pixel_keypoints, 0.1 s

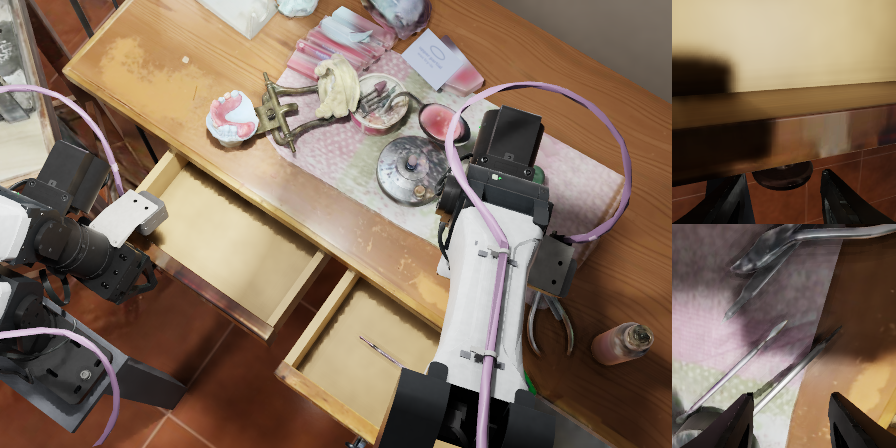R 163 29 845, 17 18 97, -35 93 -12, 38. L -254 65 959, 34 31 89, 78 43 -45, 39. Camera 887, 0 -29 -96

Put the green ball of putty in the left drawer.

R665460516667473514658539509 L241537500317591501288561499
